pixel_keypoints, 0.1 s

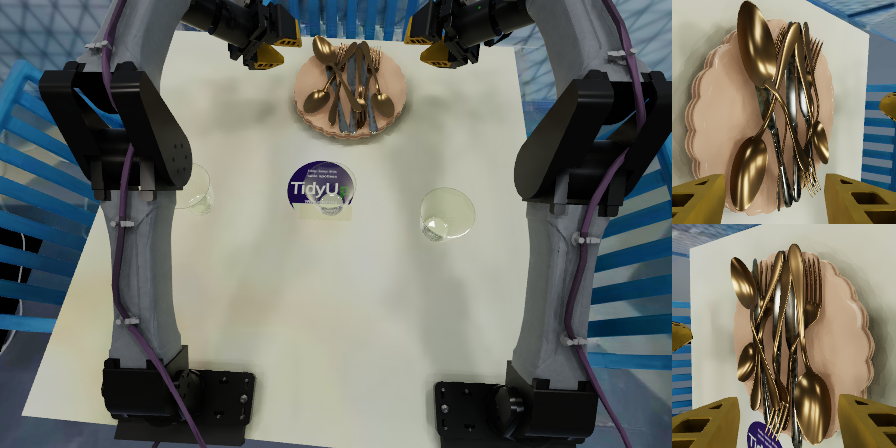R 144 -309 602, -69 -3 72, 70 21 68, 46. L -87 -309 611, 73 5 68, 67 -20 -71, 47. Camera 574, -2 -37 -93

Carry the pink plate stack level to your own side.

R645212546569234545592265544 L390209547462237549440267543
